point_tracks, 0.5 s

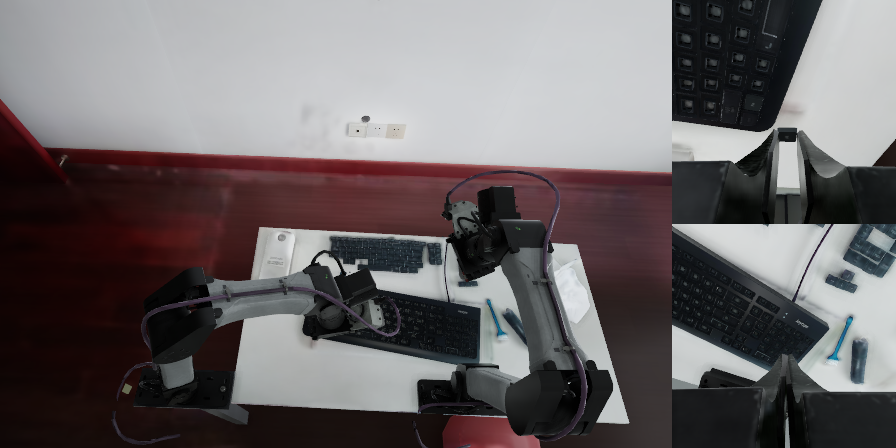R 276 106 882, -15 21 97, 92 -32 21, 0. L -34 247 931, 12 53 84, 12 83 -54, 14. Camera 988, 2 -51 -86
0: (491.4, 266.7, 0.766)
1: (458.8, 274.2, 0.880)
2: (466.6, 271.0, 0.884)
10: (312.4, 313.8, 0.830)
11: (321.8, 339.1, 0.921)
12: (320.3, 324.4, 0.940)

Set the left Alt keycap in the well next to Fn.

0: (491.5, 266.7, 0.766)
1: (458.8, 274.2, 0.880)
2: (466.6, 271.0, 0.884)
10: (320.6, 300.4, 0.855)
11: (329.1, 329.4, 0.941)
12: (331.0, 317.8, 0.958)
